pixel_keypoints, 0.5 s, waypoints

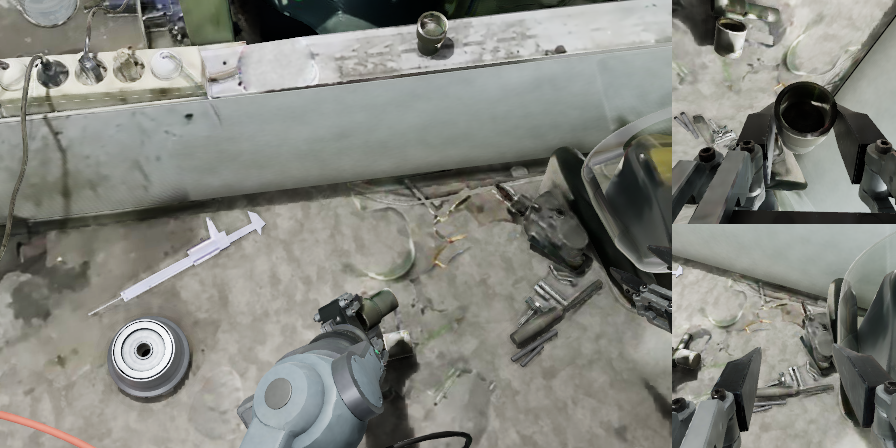R 318 41 960, -37 -32 87, 86 -48 19, 49. L 35 104 1051, 19 -18 96, -53 -85 -6, 35. Camera 1201, 0 -36 -93

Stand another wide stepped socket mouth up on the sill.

R870624500770583500825532500 L480474411487417419487444422
